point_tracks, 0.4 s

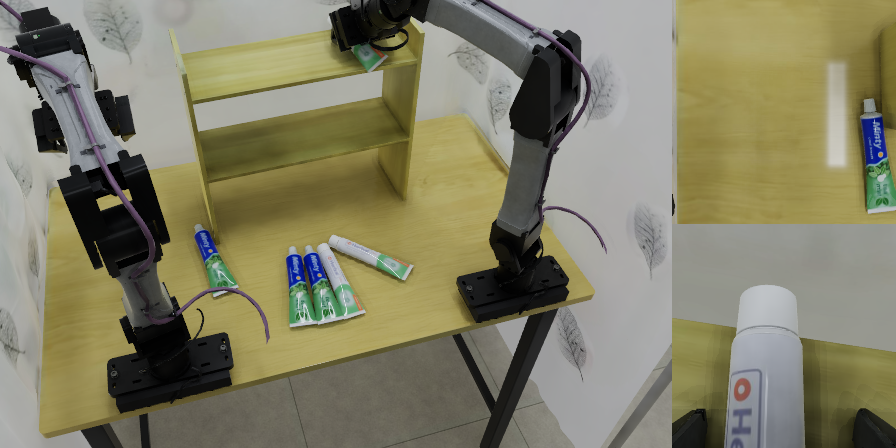R 26 -350 1141, -35 -5 93, 89 -34 32, 56. L -390 -135 1003, -11 32 94, 96 -22 19, 90. Camera 939, 0 -69 -72
0: (377.0, 16.1, 1.029)
1: (331.5, 38.6, 1.129)
2: (368.0, 28.6, 1.153)
10: (73.2, 102.8, 0.890)
11: (129.0, 133.9, 1.013)
12: (59.0, 147.2, 0.992)

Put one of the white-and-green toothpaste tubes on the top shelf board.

0: (386.8, 3.7, 0.985)
1: (337.9, 29.0, 1.084)
2: (375.8, 18.3, 1.109)
